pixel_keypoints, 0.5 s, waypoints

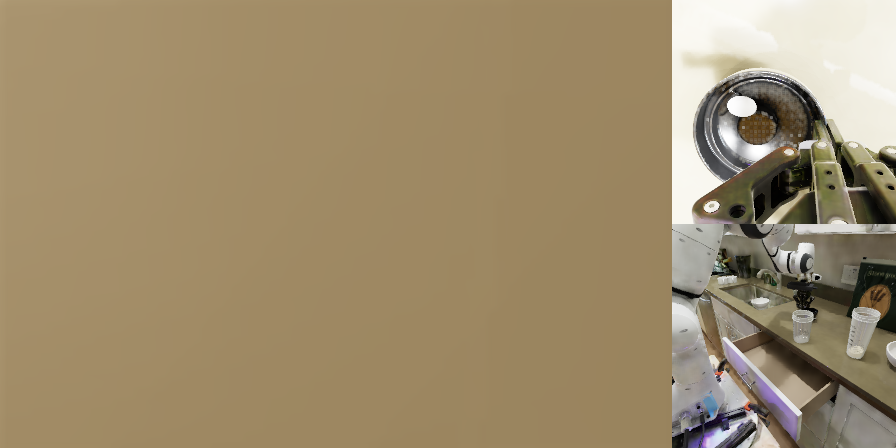R 193 -59 1568, 0 90 44, -84 -24 48, 4. Camera 882, 0 -90 -44

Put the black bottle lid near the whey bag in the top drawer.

R631284483634407484621403482
